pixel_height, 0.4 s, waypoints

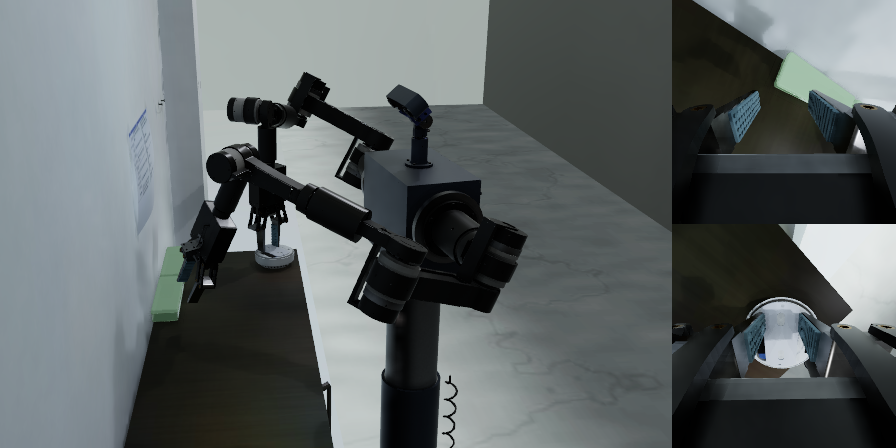R -175 744 1889, -2 100 1, 69 1 72, 39. L -321 715 1552, -41 89 18, -46 -38 80, 57. Base. Head 0 40. Camera 793, 0 34 94, 100 0 0

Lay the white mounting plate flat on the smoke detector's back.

R269243049500500500515 L188288078500500500502 B500500500 E500500
